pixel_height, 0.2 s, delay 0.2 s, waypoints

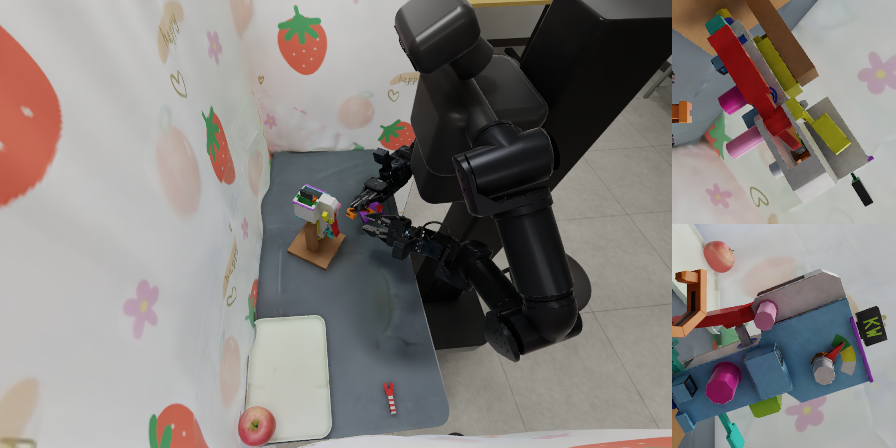R 67 818 627, -74 4 -68, -63 34 70, 7. L 99 783 539, -84 21 50, 13 -82 56, 29. Camera 956, 0 83 56, 100 0 0

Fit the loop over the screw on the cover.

R359208140498498501493 L369222173500500500499
